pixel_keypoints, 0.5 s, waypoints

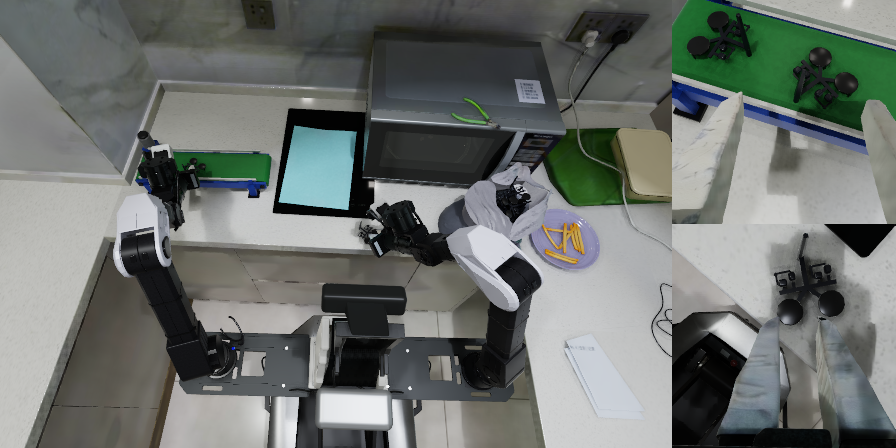R 111 28 991, -39 -10 91, 81 -52 29, 23. L -427 -144 995, -21 -52 83, 97 -21 12, 65. Camera 970, 2 -46 -89

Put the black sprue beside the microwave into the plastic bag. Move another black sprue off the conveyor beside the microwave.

R559519516528516513543502515 L340449519355418515338423520
